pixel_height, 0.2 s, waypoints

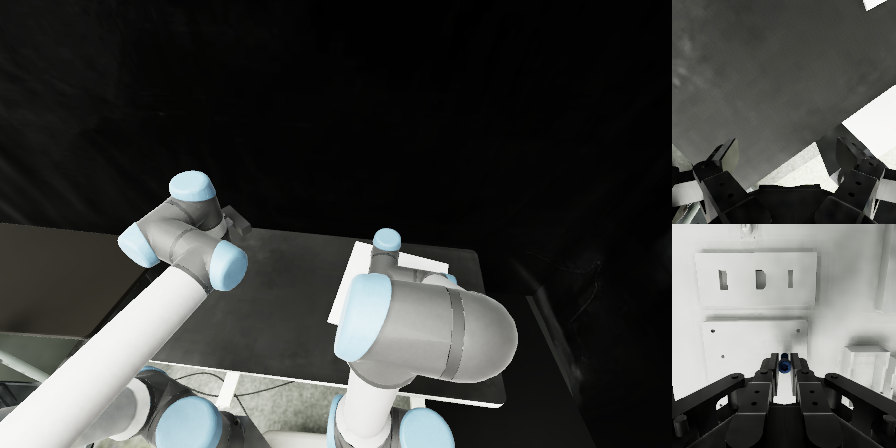R 162 906 558, 1 100 1, 95 0 -30, 11. L -273 657 472, 0 100 3, 71 2 -70, 85. Camera 964, 2 71 70, 100 -3 0

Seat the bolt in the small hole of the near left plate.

R376295055499500500489 L226270307
